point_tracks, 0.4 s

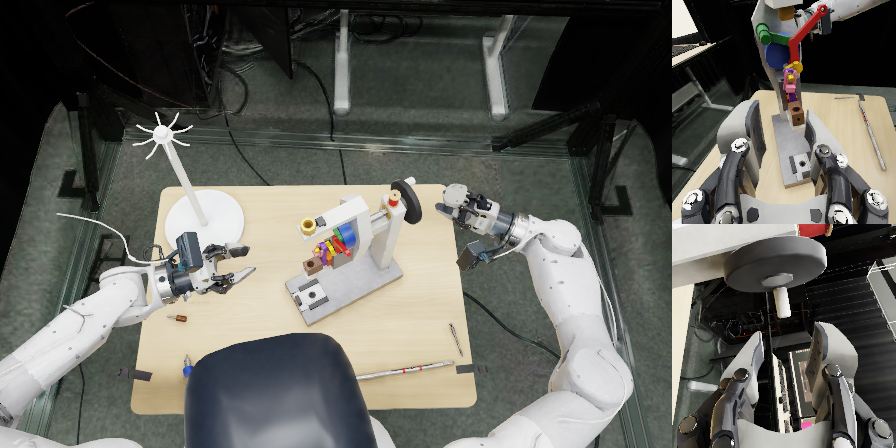R 224 -50 1094, -92 -38 8, 16 -56 -81, 39. L -169 69 1010, 95 -28 12, 30 90 -31, 36. Camera 1255, 2 -44 -90
0: (496.4, 222.1, 1.084)
1: (438.0, 208.6, 1.117)
2: (447.2, 191.8, 1.070)
10: (188.1, 277.6, 0.996)
11: (252.6, 273.0, 1.002)
12: (245.4, 246.5, 1.019)

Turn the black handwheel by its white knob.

0: (483.5, 204.8, 1.089)
1: (426.3, 193.3, 1.133)
2: (431.3, 179.0, 1.080)
10: (182.6, 270.4, 1.095)
11: (237.4, 269.5, 1.069)
12: (235.1, 245.0, 1.094)
